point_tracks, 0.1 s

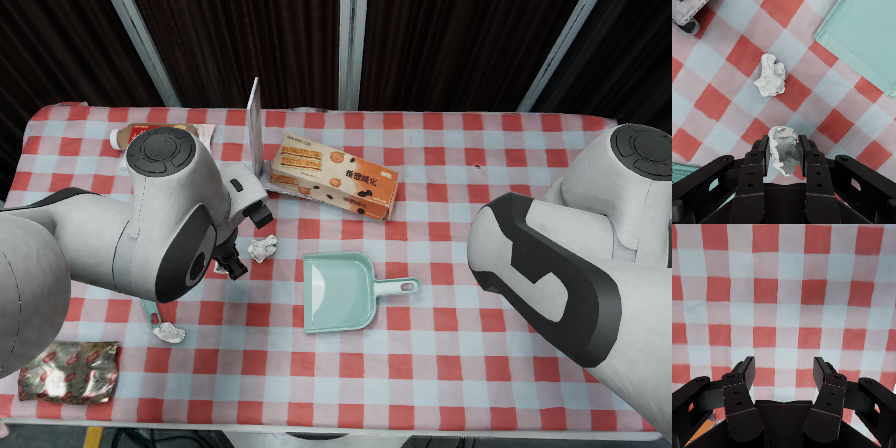R 278 64 758, -1 40 92, 2 92 -40, 55. L -173 56 817, 1 40 92, 59 74 -33, 26. Camera 872, 1 -40 -92
0: (555.7, 236.8, 0.648)
1: (519.0, 243.6, 0.773)
2: (527.1, 291.3, 0.743)
10: (210.1, 229.7, 0.707)
11: (235.4, 269.8, 0.809)
12: (220.4, 248.0, 0.824)

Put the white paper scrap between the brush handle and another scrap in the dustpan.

0: (555.7, 236.6, 0.648)
1: (518.9, 243.4, 0.773)
2: (527.1, 291.3, 0.743)
10: (238.1, 237.9, 0.707)
11: (253.6, 271.1, 0.813)
12: (247.8, 260.8, 0.820)
